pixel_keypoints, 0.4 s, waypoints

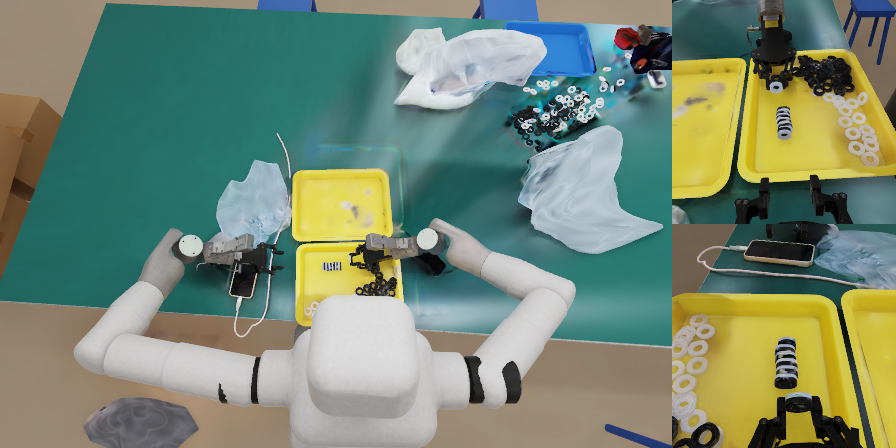R 59 110 1212, -83 24 50, -6 -94 34, 23. L -173 108 1150, 87 15 47, 3 93 -35, 39. Camera 1226, -1 -36 -93

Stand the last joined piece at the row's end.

R551552519517569517516553515 L403547500442570499443537501
